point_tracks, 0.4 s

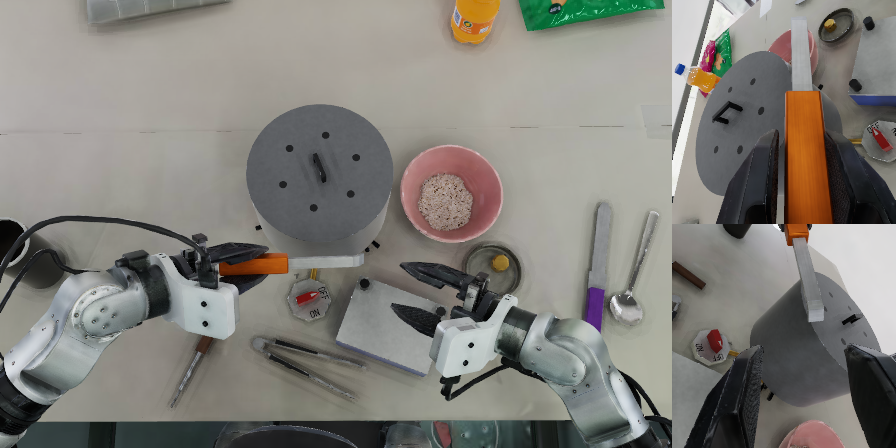R 74 67 735, -86 -33 39, 15 -90 -41, 43. L -81 43 736, 80 -21 56, -1 93 35, 20. Camera 923, 0 -29 -96
0: (517.5, 333.3, 0.689)
1: (401.0, 314.3, 0.749)
2: (412.9, 262.1, 0.722)
10: (149.2, 295.5, 0.669)
11: (259.1, 282.4, 0.743)
12: (257.9, 247.4, 0.729)

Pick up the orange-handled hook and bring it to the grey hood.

0: (509.3, 330.5, 0.680)
1: (391.8, 318.5, 0.740)
2: (399.2, 265.1, 0.713)
10: (154.6, 306.2, 0.674)
11: (263.9, 282.7, 0.743)
12: (263.7, 265.9, 0.735)
